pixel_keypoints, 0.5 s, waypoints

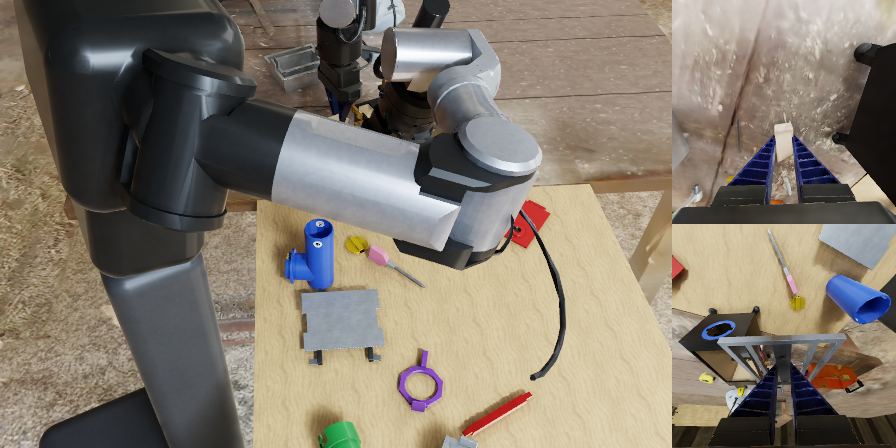R 70 -107 1076, -15 42 90, -90 32 -30, 18. L 7 -229 1408, 5 67 74, 49 63 -60, 25. Camera 895, 0 -69 -73

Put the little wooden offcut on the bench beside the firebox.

R559342499547401497537406502 L501271506506347508501340498
